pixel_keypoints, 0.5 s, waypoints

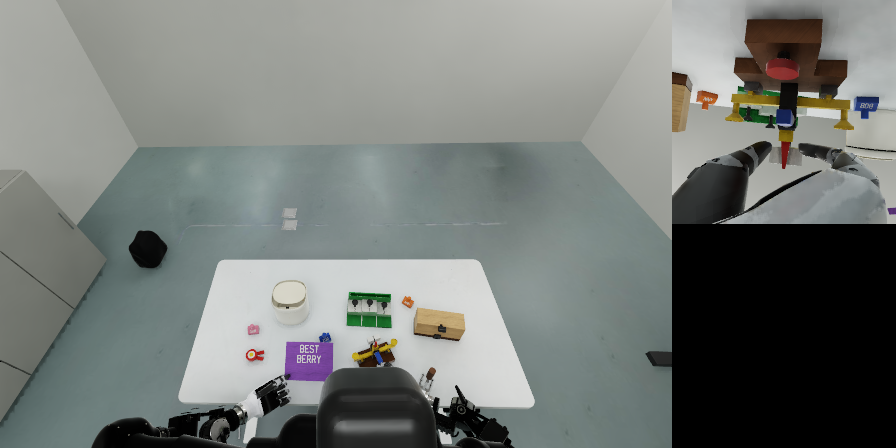R 151 457 1032, -16 -29 94, -97 25 -8, 24, tips -25 136 200, -32 177 214, -39 127 163, -60 130 156, -81 134 150. L -145 469 993, 71 -69 14, 9 29 95, 6, tips 29 120 188, 30 164 198, 37 127 148, 58 132 141, 79 136 135. Camera 1126, -3 -68 -73

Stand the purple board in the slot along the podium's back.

R558754500554706501539714500t500501500i500499500 L424734536453703491451707499t500500500i500501500
